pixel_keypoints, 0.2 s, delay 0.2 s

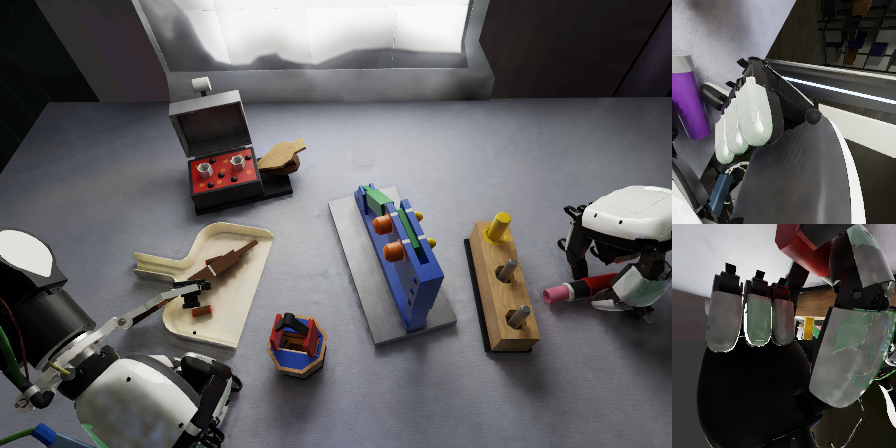R 325 80 516, -60 67 44, 22 67 -71, 22, tips 47 95 69, 48 47 72, 23 73 8, 36 71 -7, 49 71 -22. L -145 197 464, 8 52 85, 67 60 -44, 20, tips 28 -96 75, 28 -48 77, 18 -73 13, 35 -70 1, 50 -70 -13. Camera 500, -4 -57 -82

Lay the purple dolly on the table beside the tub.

R843500500748585485758602516t500500500 L323729494375775501366753483t500500500
